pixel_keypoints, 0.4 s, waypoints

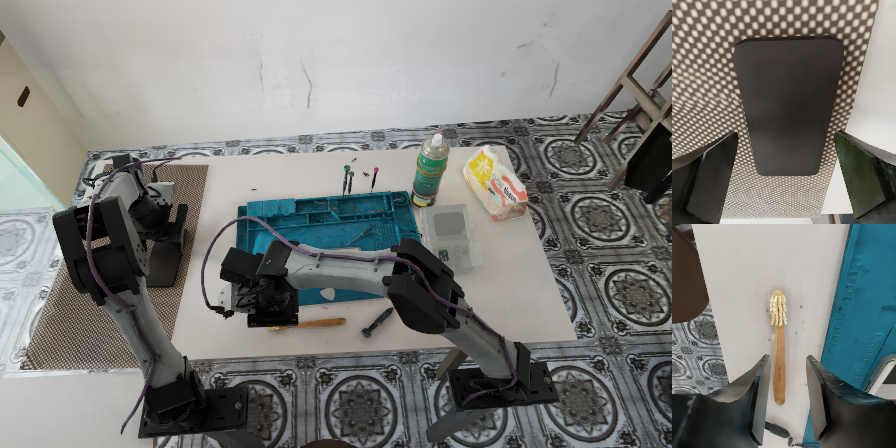R -107 204 906, -19 56 81, -11 -83 55, 32. L -427 56 1018, 0 42 91, 100 3 -2, 86. Camera 906, -1 -56 -83

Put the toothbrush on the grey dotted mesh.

R503562451488617458497580463 L325511431370550430327531449
